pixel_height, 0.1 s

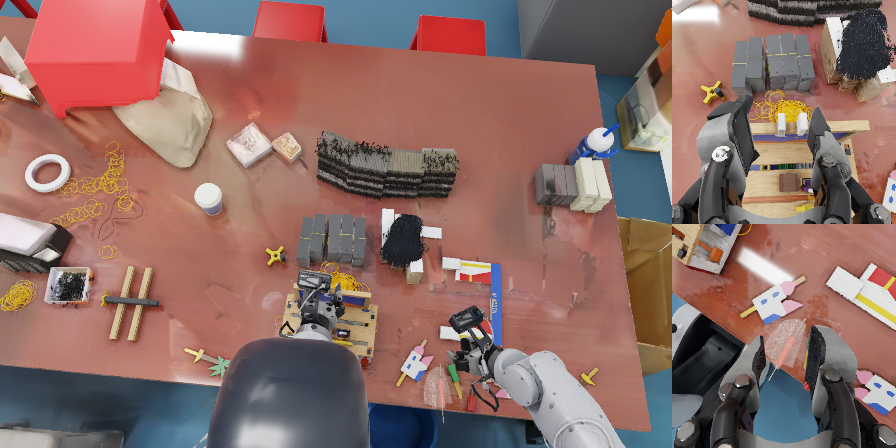R 297 1221 268, -39 84 38, 87 21 44, 35. L -6 1144 399, 15 46 87, 99 -3 -16, 43. Camera 1396, 1 90 44, 100 -1 0

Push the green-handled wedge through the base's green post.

R456355148491505490501 L312288267499507496501
